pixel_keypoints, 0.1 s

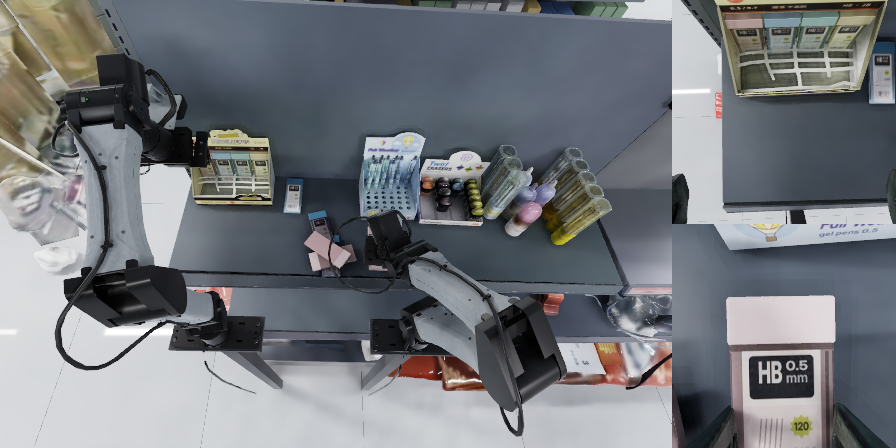R 110 62 899, -10 -4 99, 99 6 10, 47. L -308 -133 695, -1 6 100, 100 1 1, 98. Camera 844, 3 -50 -87

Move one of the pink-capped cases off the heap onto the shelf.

R551537504531533506553534503 L315374500
